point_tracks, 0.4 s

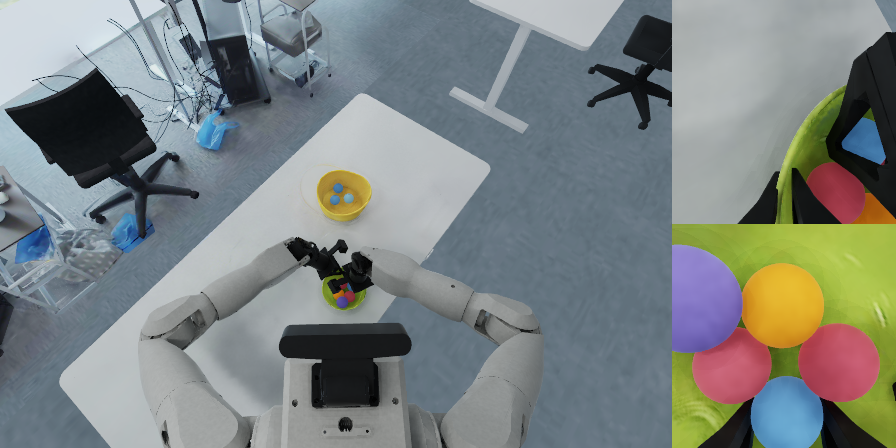R 61 213 1348, -13 51 85, -47 -79 40, 38. L 12 168 1363, 63 41 66, 33 63 -70, 7. Camera 1322, 0 -47 -88
0: (359.7, 271.3, 1.246)
1: (357.6, 292.4, 1.337)
2: (349.5, 278.1, 1.360)
10: (316.8, 260.0, 1.283)
11: (340.7, 274.5, 1.353)
12: (338.0, 268.9, 1.372)

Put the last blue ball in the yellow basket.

0: (360.5, 269.5, 1.232)
1: (358.0, 290.4, 1.324)
2: (350.4, 277.1, 1.345)
10: (317.0, 260.6, 1.283)
11: (340.5, 274.3, 1.356)
12: (338.6, 270.2, 1.370)
